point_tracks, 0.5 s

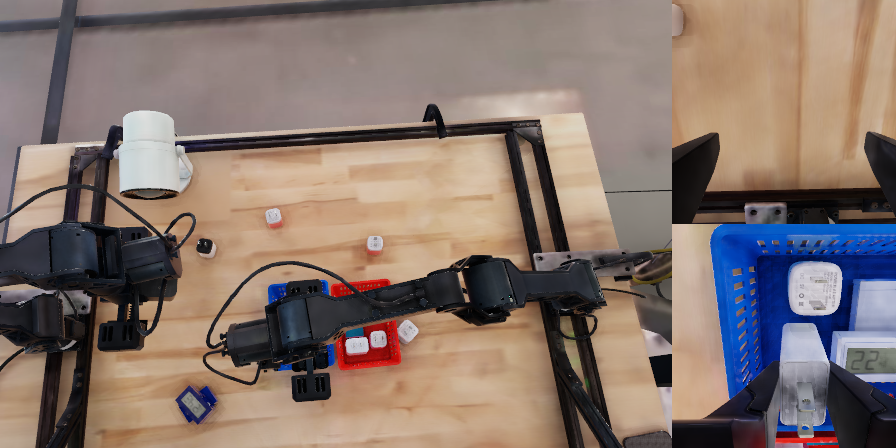R -43 207 857, -1 33 94, -9 -94 33, 22. L -318 121 813, -1 35 94, 6 94 -35, 79. Camera 942, 0 -33 -94
0: (307.8, 335.2, 0.744)
1: (312.0, 356.1, 0.850)
2: (310.3, 331.5, 0.864)
10: (111.9, 280.3, 0.700)
11: (139.8, 328.2, 0.796)
12: (144.5, 268.7, 0.830)

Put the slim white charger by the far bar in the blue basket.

0: (306.2, 337.1, 0.760)
1: (312.7, 360.4, 0.865)
2: (310.5, 328.9, 0.883)
10: (111.9, 280.3, 0.700)
11: (139.8, 328.5, 0.796)
12: (144.5, 268.5, 0.830)
